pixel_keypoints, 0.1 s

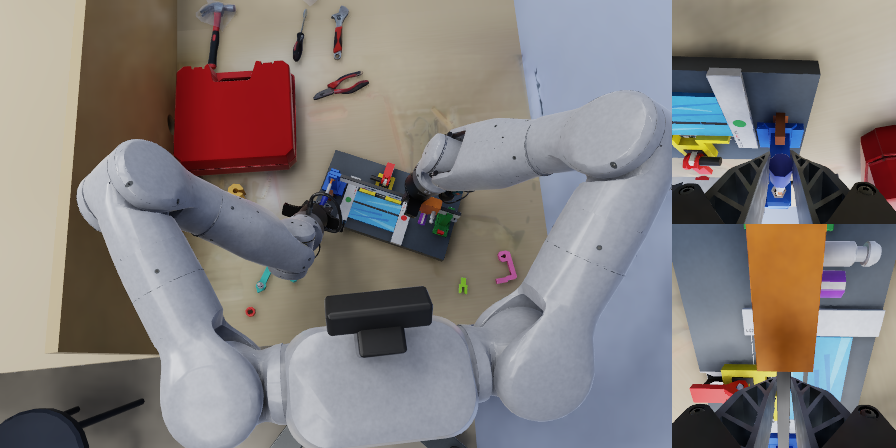R 163 -64 1026, -21 22 95, -33 90 -28, 8. L -29 -53 1028, 22 -38 90, -95 -29 12, 14. Camera 1057, 0 -30 -95

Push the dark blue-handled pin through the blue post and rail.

R589437500570454499568466501 L475493502485464501492468502
